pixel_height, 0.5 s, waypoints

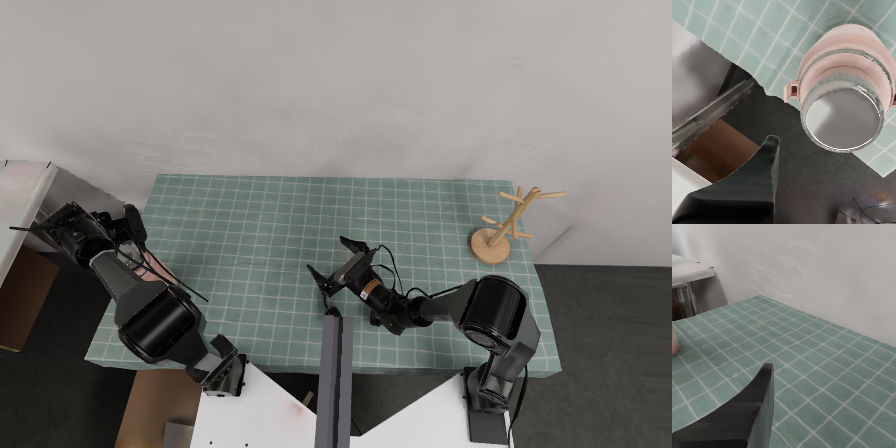R -17 810 380, -70 17 70, 71 1 70, 99. L -489 757 358, -21 95 21, 40 28 -87, 99. Camera 1024, 0 87 50, 100 0 0

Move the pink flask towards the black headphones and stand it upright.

R328254214500500500501 L121256216486501486501
